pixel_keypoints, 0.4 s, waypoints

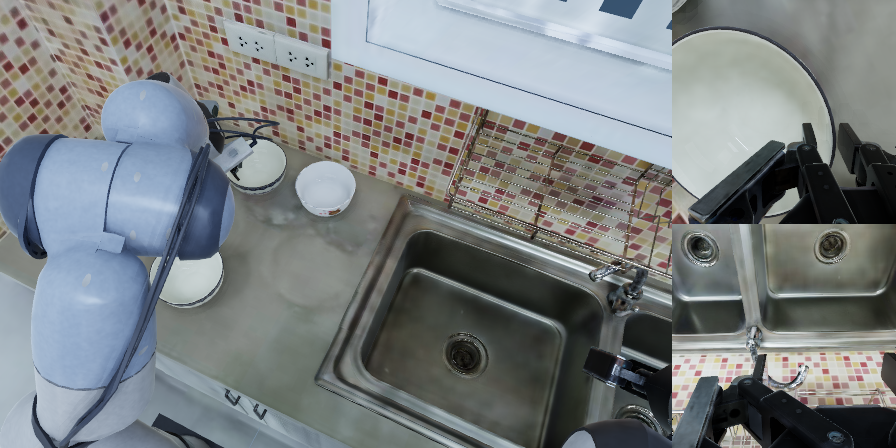R 366 188 570, 18 13 97, -91 -36 22, 88. L -254 -107 1127, 20 40 90, -77 62 -11, 25. Camera 962, 0 -53 -85

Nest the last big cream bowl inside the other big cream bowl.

L373394497391437499398430496
